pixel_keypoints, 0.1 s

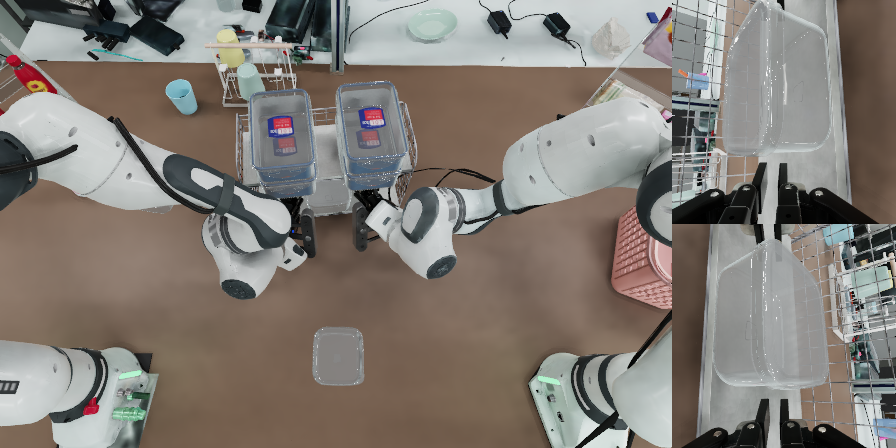R 63 -85 976, -43 -49 76, -6 -82 -56, 13. L -102 -69 969, 25 -56 79, 6 82 56, 13. Camera 909, 0 -40 -91

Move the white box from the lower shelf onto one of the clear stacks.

R542483504520459502520447506 L450498506467467503466455508
